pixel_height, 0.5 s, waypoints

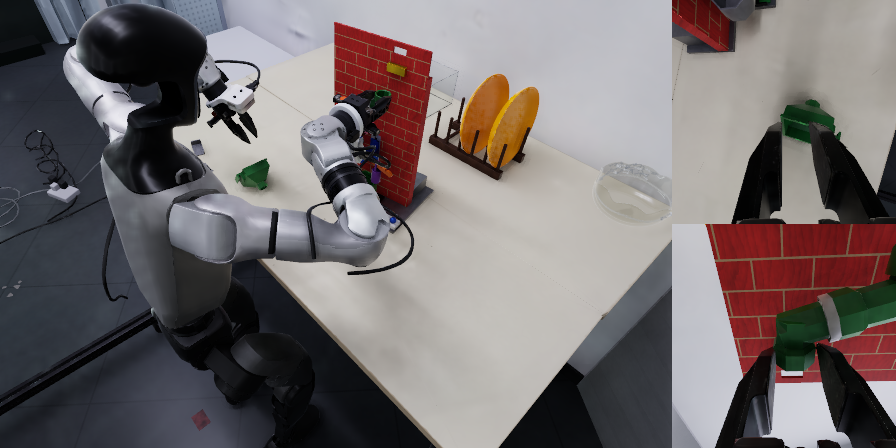R 81 403 708, 61 -1 79, -79 -4 61, 27. L -185 545 794, 51 85 -12, -56 22 -80, 18. Camera 683, 0 72 70, 100 0 0

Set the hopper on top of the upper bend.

R381098280500500500473 L256152071519523560499
